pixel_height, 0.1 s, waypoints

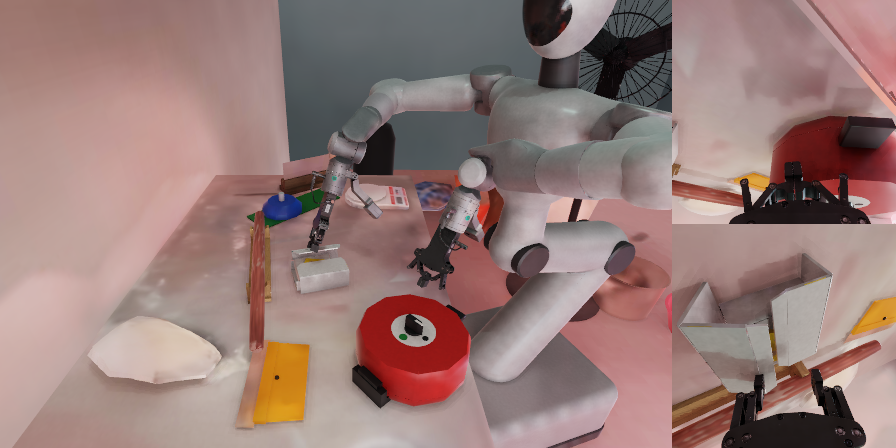R -61 549 840, -33 82 -47, 23 -41 -88, 48. L 187 551 686, -39 89 -24, 67 10 -73, 0. Camera 646, 0 51 86, 100 1 0

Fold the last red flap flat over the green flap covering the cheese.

R316252086501501499499 L444289080493490498500
